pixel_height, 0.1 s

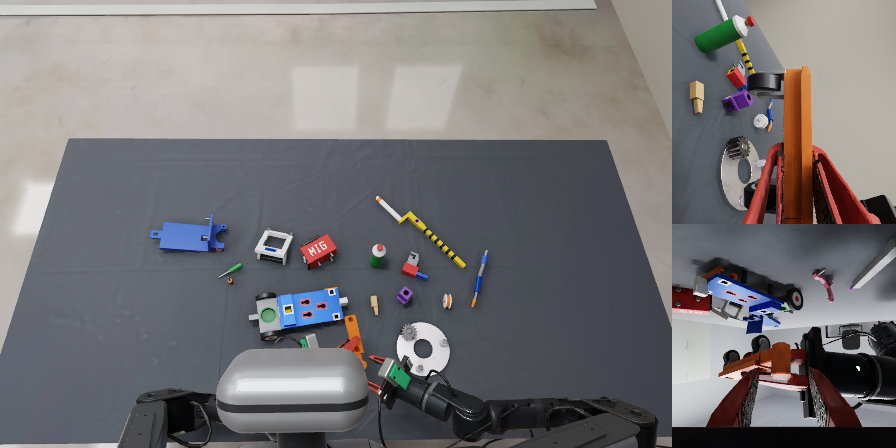R 91 1038 160, -79 39 46, -51 -1 -86, 46. L 59 1041 221, 69 11 72, 34 -92 -18, 16. Camera 1208, 2 89 45, 100 -2 0

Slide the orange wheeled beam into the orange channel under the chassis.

R368369167500500499499 L354343166500500500484
